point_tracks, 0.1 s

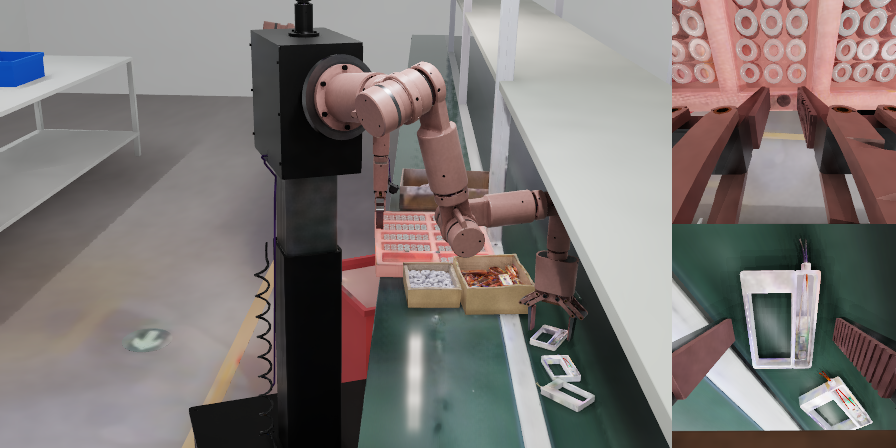R 479 247 1775, 1 94 34, 82 19 -54, 81. L 129 -6 2350, 0 94 34, -4 34 -94, 24. Base. Camera 849, 0 -94 -34
0: (554.7, 285.6, 1.734)
1: (528.7, 328.7, 1.803)
2: (572.5, 340.6, 1.748)
10: (380.4, 183.2, 2.310)
11: (379.8, 224.6, 2.330)
12: (379.6, 219.6, 2.371)
base: (0.000, 0.000, 0.000)

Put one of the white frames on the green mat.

0: (553.7, 286.5, 1.736)
1: (534.8, 331.5, 1.794)
2: (562.8, 339.4, 1.759)
10: (380.4, 183.4, 2.311)
11: (379.7, 223.9, 2.338)
12: (379.6, 220.5, 2.366)
